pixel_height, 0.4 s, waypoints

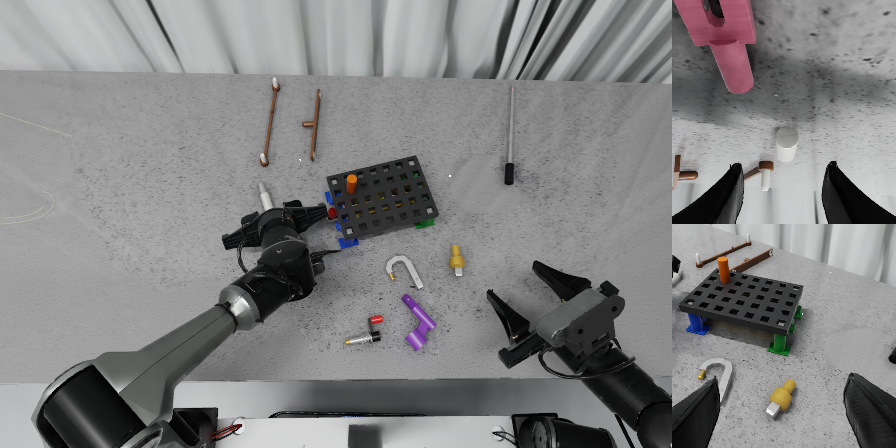R 250 579 142, -44 38 81, 85 -10 51, 68. L -109 696 294, -22 76 61, -94 1 -35, 44. Camera 740, 0 93 37, 100 0 0

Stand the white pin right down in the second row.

R518284162500500500500 L270210014499499501492
